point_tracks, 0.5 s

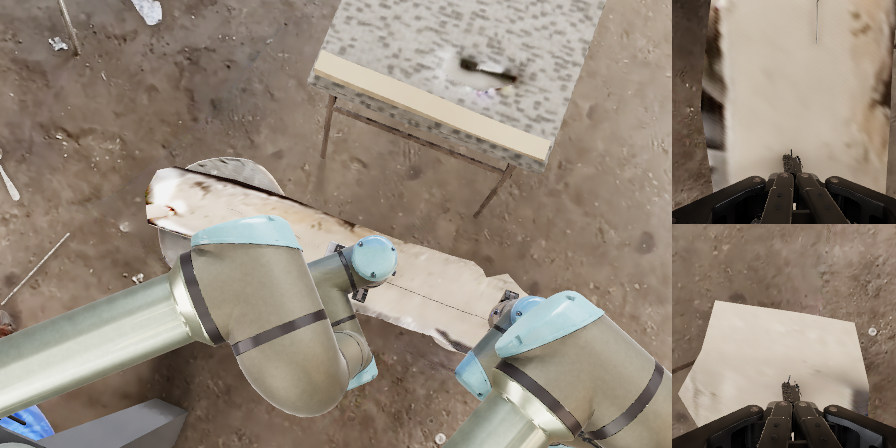R 325 202 1498, 0 16 99, -35 93 -15, 0. L 64 104 1510, 0 15 99, 34 -93 14, 1. Camera 1922, 0 -15 -99
0: (508.0, 321.1, 1.380)
1: (495.9, 317.8, 1.500)
2: (492.8, 327.2, 1.497)
10: (369.4, 269.2, 1.392)
11: (368.6, 269.6, 1.512)
12: (365.3, 279.0, 1.509)

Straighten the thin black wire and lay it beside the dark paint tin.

0: (508.0, 321.5, 1.381)
1: (495.9, 318.4, 1.501)
2: (492.8, 327.7, 1.498)
10: (368.5, 269.1, 1.392)
11: (367.5, 269.8, 1.512)
12: (364.3, 278.9, 1.509)
